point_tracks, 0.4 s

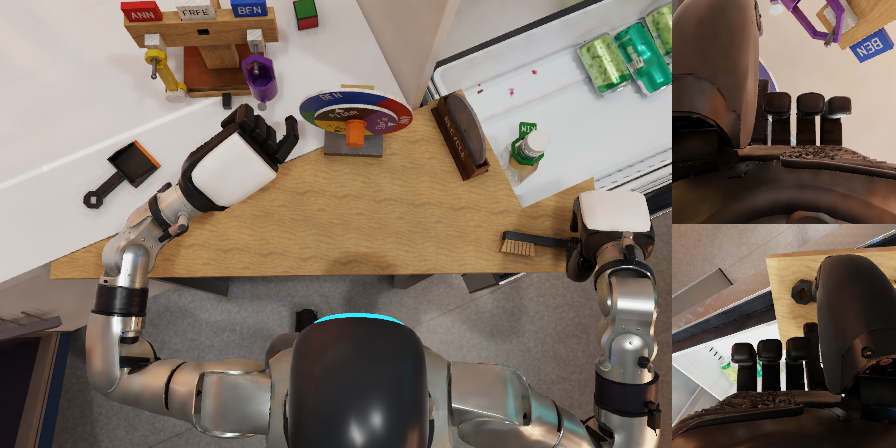R 359 27 834, -26 13 96, 17 -97 18, 33, tips -64 76 186, -70 127 192, -56 85 122, -74 95 116, -93 101 109. L -84 -135 782, 54 -60 59, -72 2 69, 44, tips -25 -64 198, -26 -128 204, -29 -83 134, -49 -87 131, -70 -93 128. Camera 878, 0 -18 -98
0: (635.6, 232.4, 0.719)
1: (572.0, 258.8, 0.829)
2: (575.0, 224.8, 0.839)
3: (-0.064, 0.076, 0.186)
4: (-0.070, 0.127, 0.192)
5: (-0.056, 0.085, 0.122)
6: (-0.074, 0.095, 0.116)
7: (-0.093, 0.101, 0.109)
10: (220.2, 175.2, 0.711)
11: (262.2, 131.6, 0.804)
12: (291.4, 125.1, 0.760)
13: (-0.025, -0.064, 0.198)
14: (-0.026, -0.128, 0.204)
15: (-0.029, -0.083, 0.134)
16: (-0.049, -0.087, 0.131)
17: (-0.070, -0.093, 0.128)

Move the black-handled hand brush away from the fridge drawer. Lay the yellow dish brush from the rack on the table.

0: (635.1, 232.3, 0.719)
1: (571.8, 260.9, 0.829)
2: (575.1, 223.0, 0.839)
4: (-0.070, 0.126, 0.191)
10: (191.9, 171.8, 0.725)
11: (213.1, 113.1, 0.806)
12: (248.2, 109.2, 0.775)
